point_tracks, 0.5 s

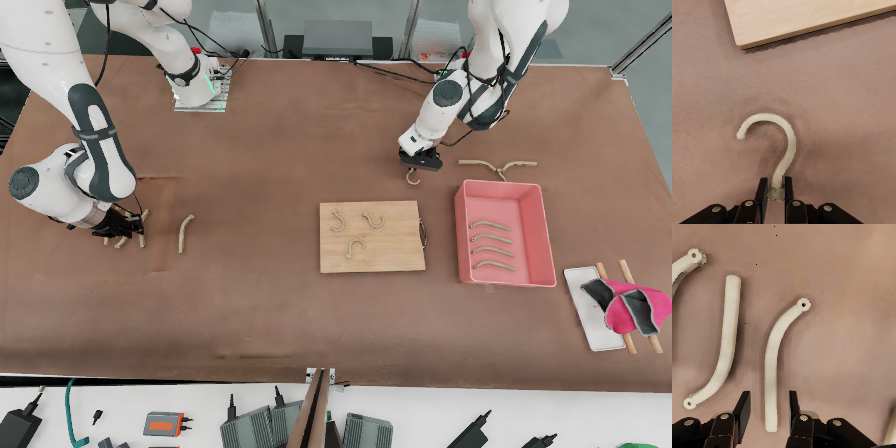R -643 29 928, -1 32 95, 95 -28 11, 35. L 272 -204 1021, 0 32 95, -98 -20 7, 17. Camera 932, 0 -32 -95
0: (107.1, 220.5, 0.814)
1: (125.9, 235.5, 0.925)
2: (143.7, 230.5, 0.930)
10: (422.9, 146.6, 0.907)
11: (408.0, 165.0, 1.022)
12: (418.6, 167.0, 1.019)

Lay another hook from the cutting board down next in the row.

0: (107.1, 220.5, 0.814)
1: (125.9, 235.5, 0.925)
2: (143.7, 230.5, 0.931)
10: (422.2, 147.5, 0.916)
11: (409.8, 166.2, 1.030)
12: (415.4, 167.3, 1.029)
